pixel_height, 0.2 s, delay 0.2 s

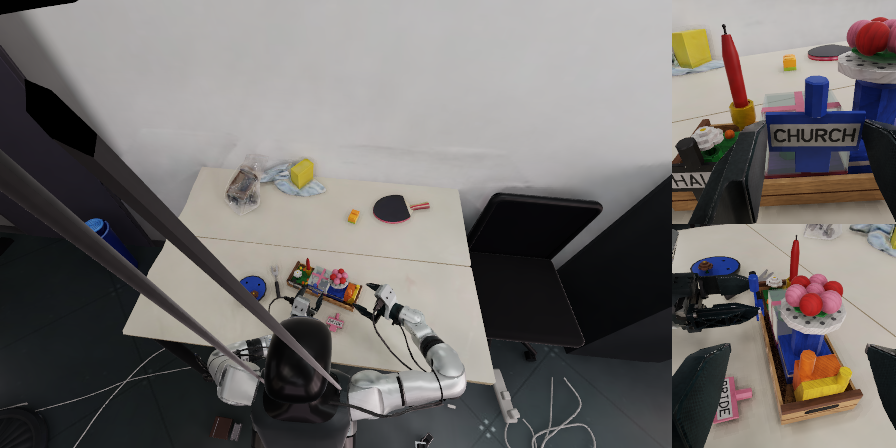R 108 867 406, -79 26 56, 58 0 81, 75. L -44 931 451, 42 -1 91, 91 5 -42, 53. Camera 1012, 2 79 62, 100 -3 0

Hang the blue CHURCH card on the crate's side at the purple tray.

R363295145500500500501 L314291071497495496486
